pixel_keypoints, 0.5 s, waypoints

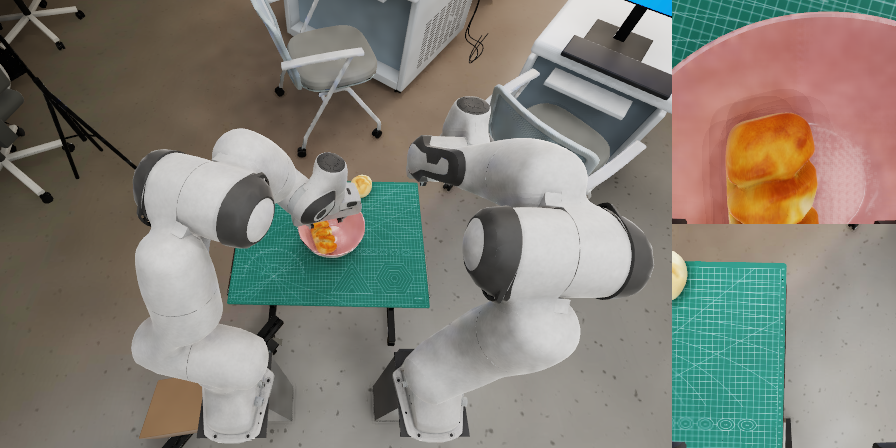R 284 -115 1077, -1 48 88, 100 0 1, 78. L -31 -6 1181, -7 50 86, 96 -21 20, 76. Camera 1137, 1 -49 -87

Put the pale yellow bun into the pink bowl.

R615396500 L522395549535439531504424561
